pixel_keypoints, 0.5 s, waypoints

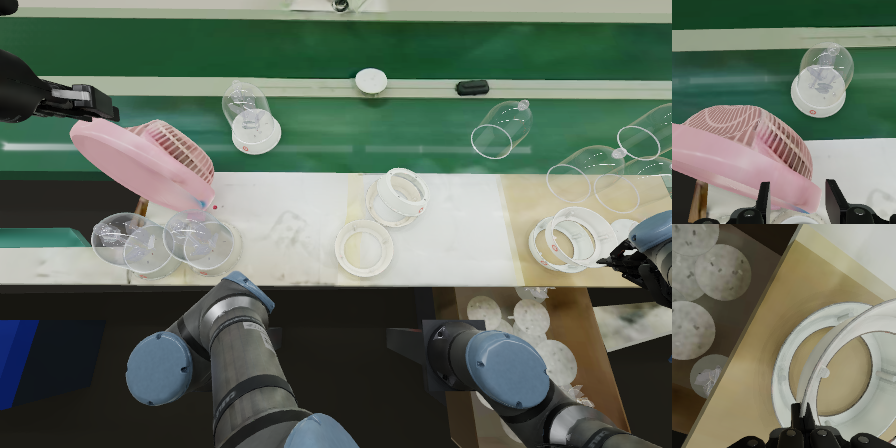R 652 93 672, -13 9 99, -47 -88 2, 3. L -362 -169 421, 1 -16 99, 100 2 -1, 40. Camera 758, 1 -33 -94

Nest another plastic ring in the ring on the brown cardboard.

R831563504768562504764554503 L170296500282335500245335500
